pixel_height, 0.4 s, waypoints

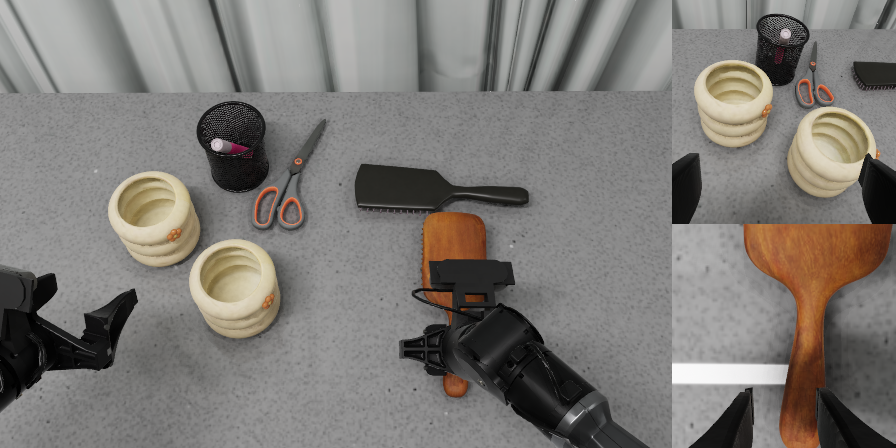R 132 803 266, -7 96 28, 100 7 2, 32. L -253 640 269, 32 53 79, 95 -14 -29, 82. Camera 861, -1 88 48, 100 1 0

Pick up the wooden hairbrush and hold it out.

R463346051496501492523 L083296221500500500499
